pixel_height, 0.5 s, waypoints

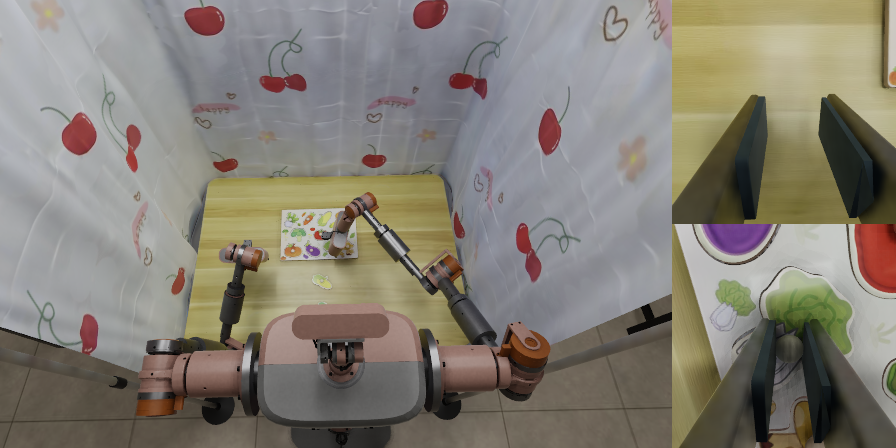R -25 1355 638, -23 97 3, 18 1 98, 12. L -313 1292 564, -1 94 34, 100 0 2, 25. Camera 1382, -1 88 48, 100 1 0

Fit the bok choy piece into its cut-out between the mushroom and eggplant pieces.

R332247023500500500495 L252258090500500500501
